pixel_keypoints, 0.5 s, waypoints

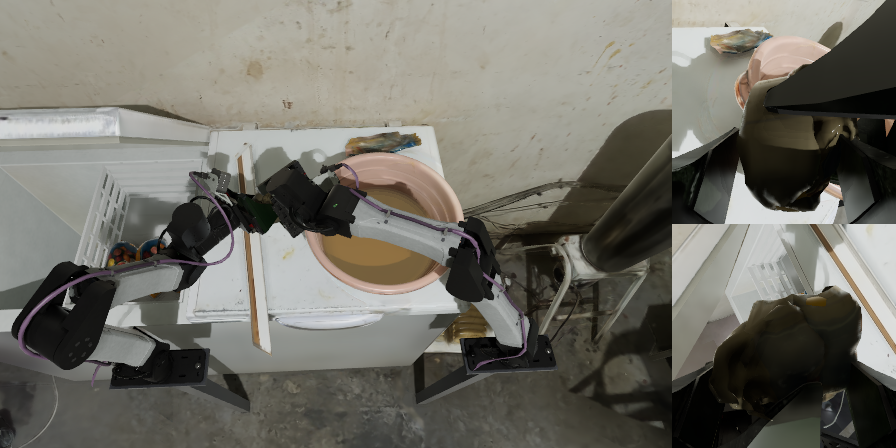R -144 -50 915, -42 -29 86, 46 75 48, 87. L -153 -49 926, 68 -63 38, 66 29 -70, 73. Camera 1338, 1 -48 -88

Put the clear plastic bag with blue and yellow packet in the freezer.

R465499467433449473460504472 L369537486418491509405483478
